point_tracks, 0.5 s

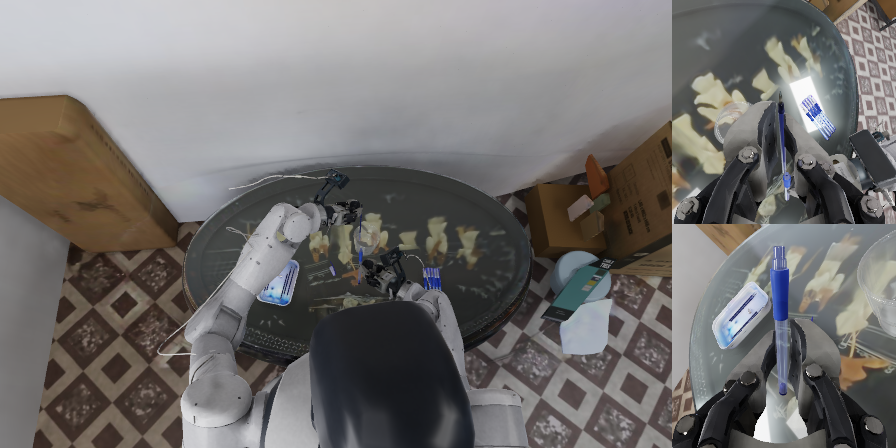R 81 133 1287, -76 -43 48, 63 -32 71, 8. L 69 -40 1205, 78 -14 61, 62 35 -70, 3. Camera 1379, 2 -41 -91
0: (394.0, 286.1, 1.229)
1: (359.3, 268.5, 1.277)
2: (364.5, 265.0, 1.297)
10: (327.2, 215.8, 1.132)
11: (362.4, 211.7, 1.197)
12: (357.1, 209.1, 1.213)

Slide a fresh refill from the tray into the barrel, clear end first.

0: (394.0, 286.2, 1.229)
1: (360.0, 268.0, 1.280)
2: (363.7, 265.5, 1.294)
10: (328.8, 220.0, 1.136)
11: (363.7, 215.0, 1.201)
12: (359.3, 212.7, 1.215)
